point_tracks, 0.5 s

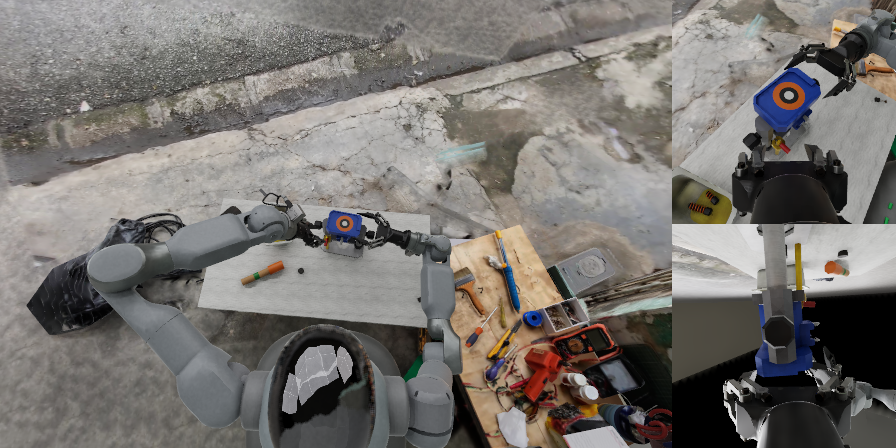R 67 5 1201, -96 -28 -3, -24 87 -43, 94. L -57 38 1191, 44 13 89, 55 75 -38, 60. Camera 1553, 1 -39 -92
0: (388.4, 234.9, 1.204)
1: (358.7, 211.4, 1.225)
2: (351.8, 239.9, 1.176)
10: (301.0, 231.1, 1.084)
11: (325.8, 243.8, 1.176)
12: (313.6, 226.2, 1.206)

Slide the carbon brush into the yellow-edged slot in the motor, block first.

0: (406.0, 246.6, 1.174)
1: (377.0, 223.8, 1.221)
2: (367.7, 247.6, 1.174)
10: (298.7, 218.8, 1.085)
11: (324.2, 238.5, 1.164)
12: (315.8, 215.9, 1.204)
